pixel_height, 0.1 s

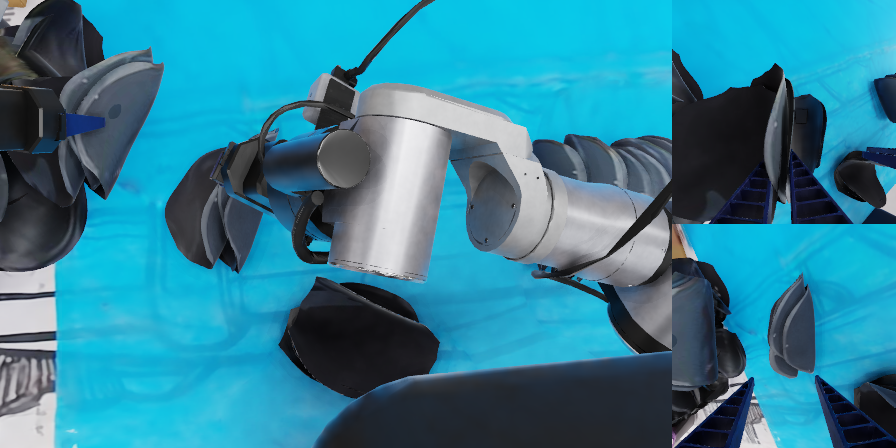R -82 683 231, -41 85 33, 82 50 -29, 64. L -244 651 299, 51 77 39, 86 -42 -29, 16. Camera 849, 0 96 28, 100 0 0

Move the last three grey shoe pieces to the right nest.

R249193146500498500500 L091120198500500500484
